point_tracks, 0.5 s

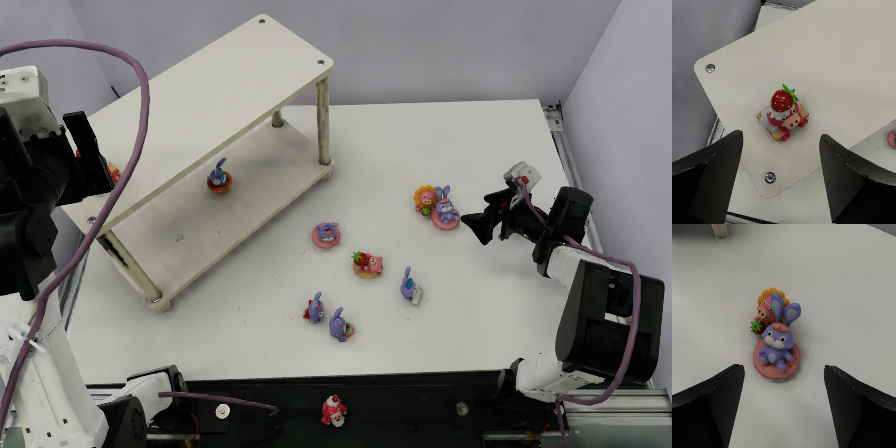R 293 -33 1002, -65 -48 59, 74 -59 33, 65. L -350 -79 652, -21 -54 82, 97 -20 11, 64. Camera 952, 0 -51 -86
0: (530.9, 237.0, 0.932)
1: (465.6, 220.0, 0.988)
2: (492.4, 196.0, 1.017)
10: (48.1, 210.9, 0.554)
11: (105.5, 158.6, 0.657)
12: (39.9, 170.6, 0.647)

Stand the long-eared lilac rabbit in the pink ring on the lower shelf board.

0: (529.9, 239.0, 0.933)
1: (464.2, 223.0, 0.989)
2: (490.3, 198.6, 1.019)
10: (48.2, 209.0, 0.555)
11: (105.7, 157.7, 0.658)
12: (40.3, 169.5, 0.649)
